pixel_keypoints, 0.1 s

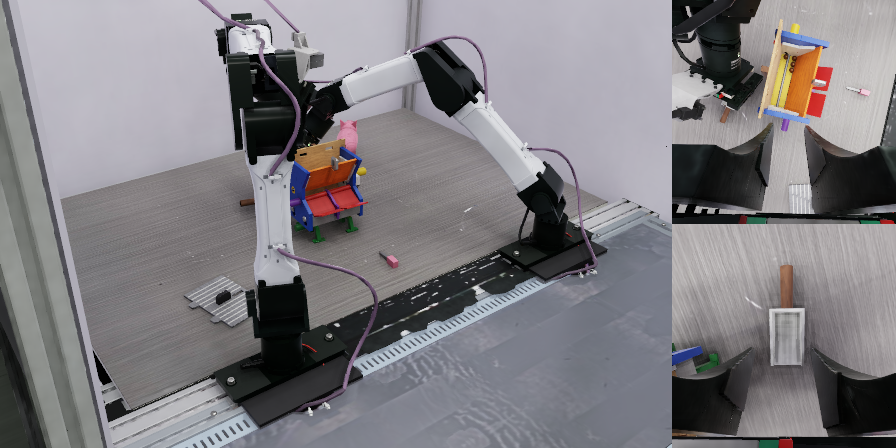R -120 -68 1533, -63 76 15, -33 -44 83, 61. L -76 -169 1327, 53 35 77, 69 35 -63, 35. Camera 745, 0 -86 -50

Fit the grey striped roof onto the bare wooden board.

R479376494449451493437426495 L421321500470373499449360501
